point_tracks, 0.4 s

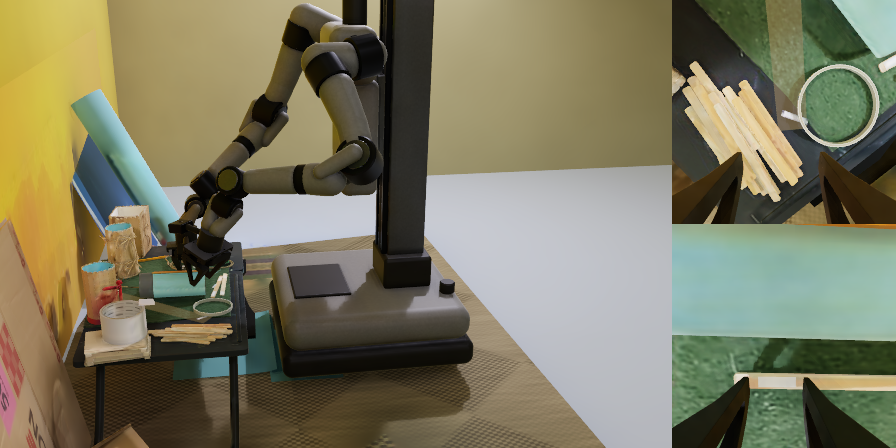R -387 138 1960, 2 98 22, -99 6 -16, 33. L -310 123 1711, -29 82 49, 53 -29 80, 49. Base. Camera 820, 0 -94 -34
0: (186.1, 232.2, 1.934)
1: (199.2, 275.9, 1.964)
2: (178.6, 277.3, 1.955)
10: (212.0, 234.9, 1.652)
11: (210.9, 272.2, 1.739)
12: (190.8, 282.6, 1.684)
base: (0.000, 0.000, 0.000)

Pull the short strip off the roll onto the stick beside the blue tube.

0: (187.0, 221.3, 1.924)
1: (203.2, 265.4, 1.954)
2: (176.1, 267.1, 1.942)
10: (212.0, 235.0, 1.652)
11: (211.0, 272.2, 1.739)
12: (190.5, 282.8, 1.683)
